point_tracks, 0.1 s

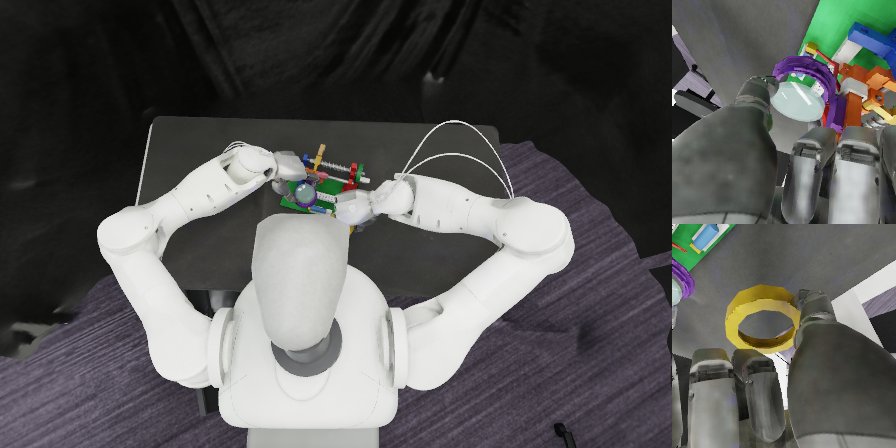R 15 1 1106, -21 19 96, 98 8 20, 72, tips -49 -59 201, -46 -144 198, -17 -77 100, 3 -78 93, 23 -84 83. L -99 -95 1191, 14 43 89, 71 -67 22, 56, tips -50 64 201, -50 131 201, -20 75 101, 1 77 96, 18 80 85. Camera 1240, 1 -30 -95
0: (352.6, 215.1, 0.991)
1: (325.1, 223.0, 1.097)
2: (357.9, 225.5, 1.115)
3: (-0.049, -0.059, 0.201)
4: (-0.046, -0.144, 0.198)
5: (-0.017, -0.077, 0.100)
6: (0.003, -0.078, 0.093)
7: (0.023, -0.084, 0.083)
10: (292.9, 168.8, 1.084)
11: (311.7, 183.1, 1.199)
12: (292.9, 199.9, 1.183)
13: (-0.050, 0.064, 0.201)
14: (-0.050, 0.131, 0.201)
15: (-0.020, 0.075, 0.101)
16: (0.001, 0.077, 0.096)
17: (0.018, 0.080, 0.085)

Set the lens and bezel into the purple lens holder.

0: (352.6, 215.2, 0.991)
1: (333.1, 223.7, 1.101)
2: (350.2, 225.0, 1.111)
3: (-0.049, -0.058, 0.201)
4: (-0.046, -0.143, 0.198)
10: (293.2, 169.6, 1.087)
11: (310.6, 184.9, 1.201)
12: (294.1, 199.6, 1.187)
14: (-0.050, 0.132, 0.201)
